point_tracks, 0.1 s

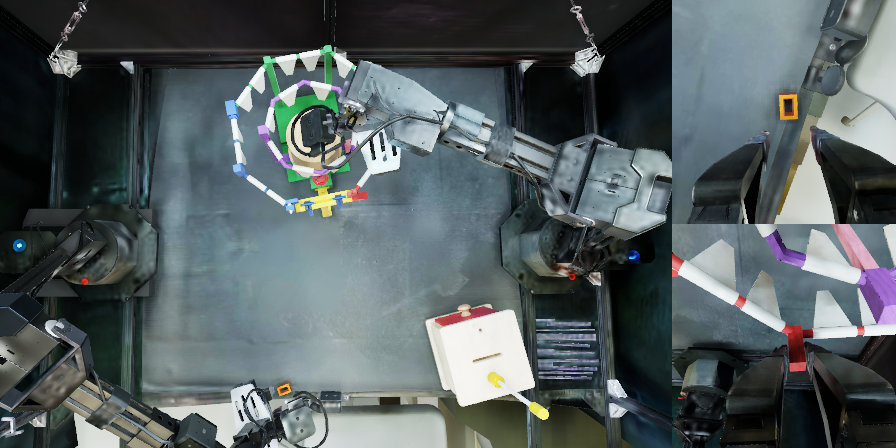R 93 -142 645, 27 6 96, -12 -99 10, 12. L -123 350 765, 22 -2 98, 35 93 -6, 31. Camera 857, 2 -9 -100
0: (380.4, 115.2, 0.529)
1: (392.9, 148.3, 0.643)
2: (390.3, 130.0, 0.646)
10: (247.0, 433.9, 0.647)
11: (278.2, 413.2, 0.763)
12: (269.4, 388.3, 0.766)

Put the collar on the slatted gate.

0: (379.6, 115.2, 0.531)
1: (391.2, 144.8, 0.646)
2: (389.6, 133.2, 0.647)
10: (247.1, 433.9, 0.647)
11: (278.4, 413.5, 0.763)
12: (269.4, 388.1, 0.766)
